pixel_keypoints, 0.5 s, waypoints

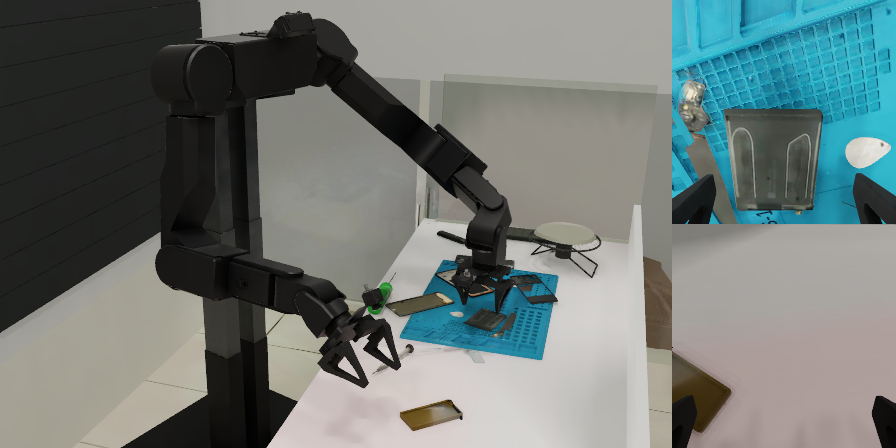R 72 248 1284, 63 69 -35, -59 13 -80, 99. L 324 178 1697, 0 94 33, -82 -19 55, 77. Base. Camera 797, 0 -94 -34

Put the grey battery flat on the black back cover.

R498641500561705500523735500 L649553499624618500665637497 B500500500
